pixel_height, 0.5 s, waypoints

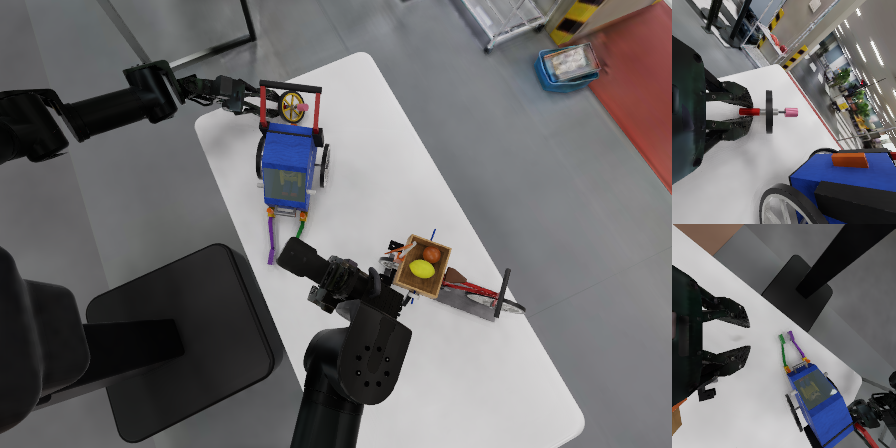R -34 708 59, -30 94 17, 48 0 88, 37. L -167 879 580, 85 51 11, -13 40 -91, 16. Camera 899, 0 97 24, 100 0 0

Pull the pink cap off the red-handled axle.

R321279192500500500501 L268095095500500500484
